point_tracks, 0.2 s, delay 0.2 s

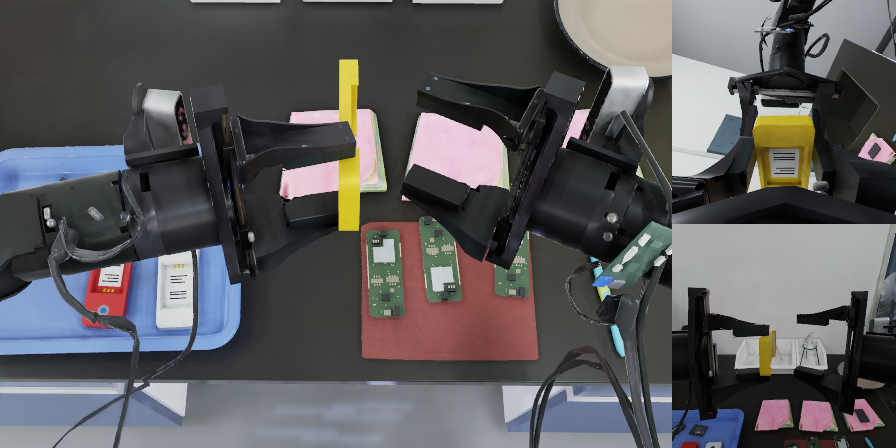R 63 -54 485, -88 -39 25, 4 -60 -80, 71. L -2 -30 469, 97 -20 16, 0 63 78, 48. Camera 854, -1 -38 -93
0: (606.2, 213.5, 0.455)
1: (421.4, 187.2, 0.522)
2: (441.2, 92.2, 0.449)
10: (144.9, 214.0, 0.450)
11: (332.8, 210.9, 0.495)
12: (332.0, 139.4, 0.443)

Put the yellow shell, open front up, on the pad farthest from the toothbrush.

0: (597.0, 209.5, 0.454)
1: (412.0, 187.8, 0.521)
2: (429.4, 90.9, 0.448)
10: (145.5, 211.6, 0.450)
11: (333.4, 187.4, 0.478)
12: (333.0, 161.3, 0.459)
